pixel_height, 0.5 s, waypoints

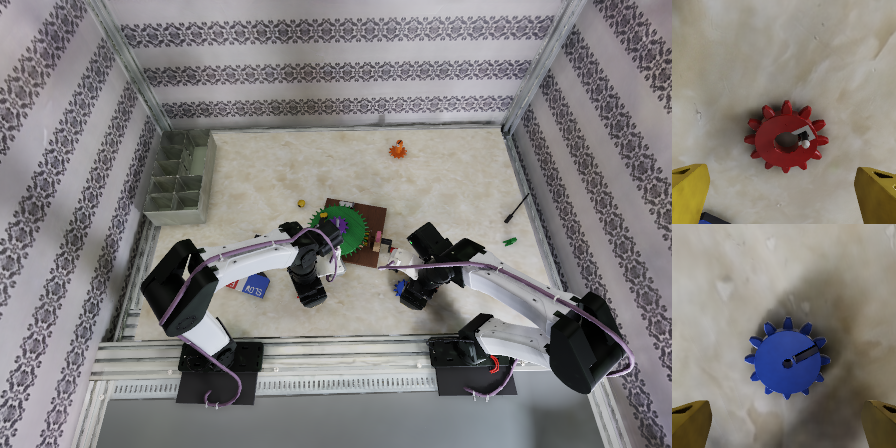R 190 899 337, -23 96 12, 47 1 88, 74. L -80 902 339, 2 100 1, 40 0 -92, 74. Camera 957, -1 87 50, 100 1 0

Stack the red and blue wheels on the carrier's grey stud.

R414286057500500499501 L307287051499500501501
